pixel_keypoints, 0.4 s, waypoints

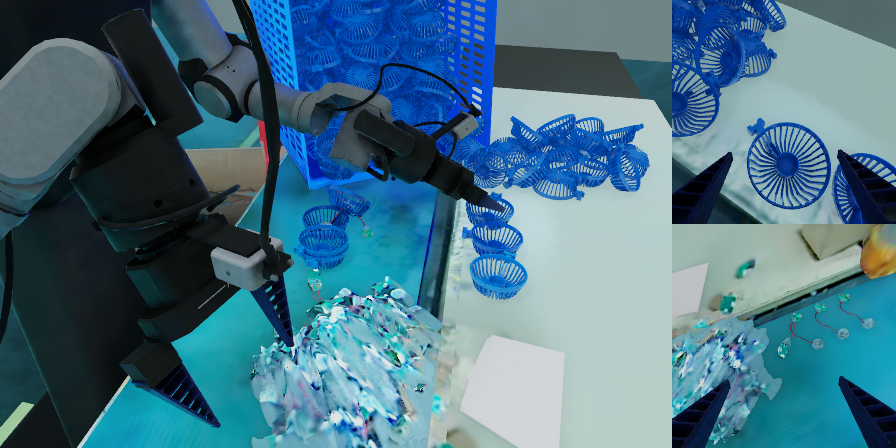R -76 139 515, 47 84 26, -55 51 -65, 103. L 271 -48 1018, 85 33 41, 28 38 -88, 103. Camera 599, 0 -83 -55

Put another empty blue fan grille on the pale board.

R347566500 L552397464612459484601434437
